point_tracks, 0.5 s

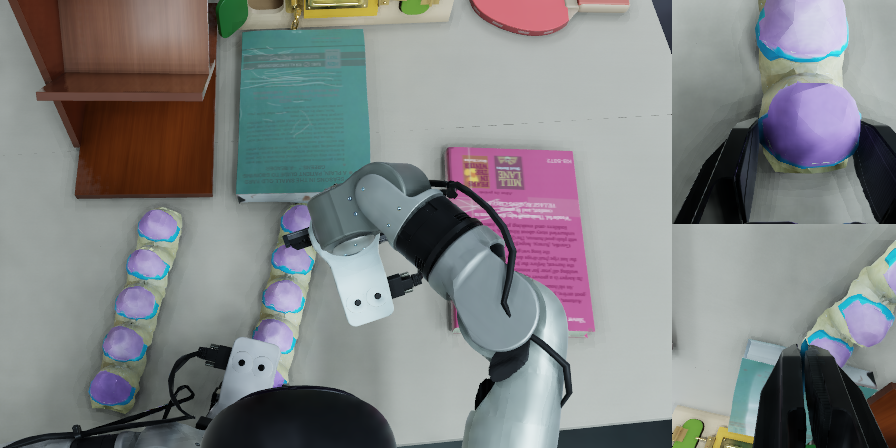R 10 22 828, 1 18 98, -95 32 -5, 3. L -81 177 843, 12 -25 96, 97 25 -6, 45. Camera 854, 5 -42 -91
0: (344.7, 224.1, 0.711)
1: (354.8, 240.6, 0.829)
2: (334.8, 247.4, 0.828)
10: (237.0, 437.4, 0.728)
11: (291.7, 389.5, 0.842)
12: (235.9, 374.4, 0.845)

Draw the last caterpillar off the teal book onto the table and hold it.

0: (319.6, 205.4, 0.688)
1: (317.6, 236.0, 0.805)
2: (299.0, 234.5, 0.803)
10: (236.5, 438.6, 0.728)
11: (289.1, 392.2, 0.842)
12: (238.5, 377.5, 0.846)
